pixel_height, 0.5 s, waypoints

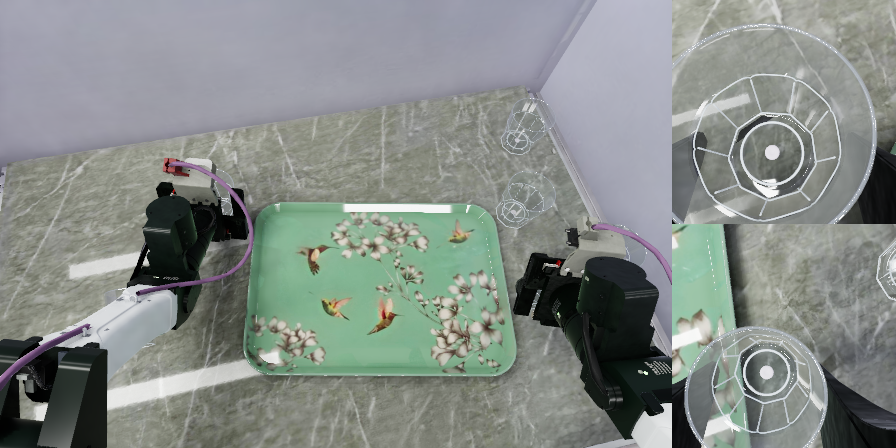R 329 653 198, 10 63 77, 99 0 -13, 61. L -210 703 369, 9 37 92, 100 0 -10, 86. Camera 743, 1 91 42, 100 -1 0

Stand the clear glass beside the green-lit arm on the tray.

R481263077500457502459 L219203040
